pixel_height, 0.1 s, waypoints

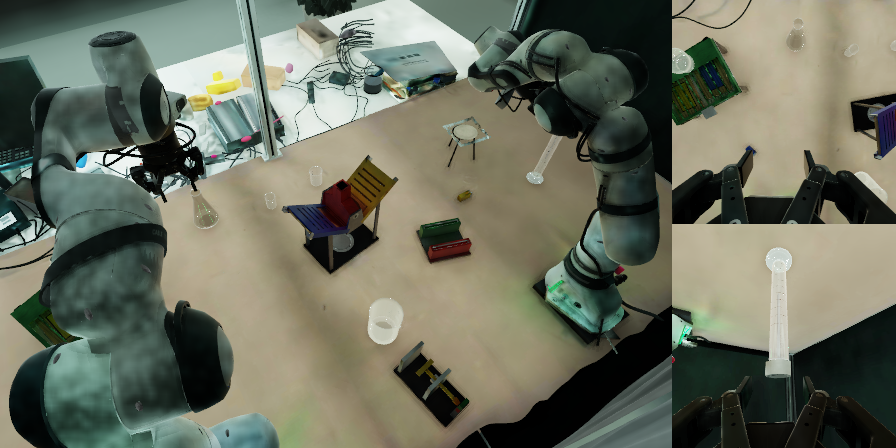R 704 875 1096, 72 57 -39, 48 -1 87, 62. L -345 690 607, 0 100 -1, 87 1 49, 62. Camera 1154, 0 80 60, 100 0 0

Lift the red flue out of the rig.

R552112286496500498501 L196192451503498501499
